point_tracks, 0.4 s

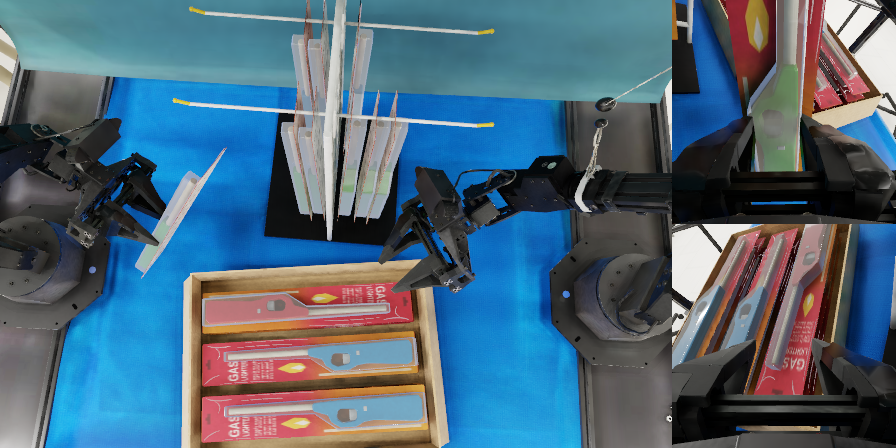R 86 71 809, -77 57 28, -30 -72 63, 50. L -261 9 800, 78 59 19, -37 70 -62, 36. Camera 916, 1 -27 -96
0: (460.9, 226.1, 0.775)
1: (402.3, 289.9, 0.787)
2: (385.4, 253.8, 0.831)
10: (89.1, 180.8, 0.776)
11: (148.9, 243.3, 0.783)
12: (170.4, 216.8, 0.817)

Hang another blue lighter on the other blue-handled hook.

0: (429.6, 246.5, 0.732)
1: (386.6, 321.7, 0.764)
2: (368.7, 284.2, 0.810)
10: (80.5, 182.0, 0.794)
11: (155.8, 215.5, 0.796)
12: (161.6, 204.9, 0.807)
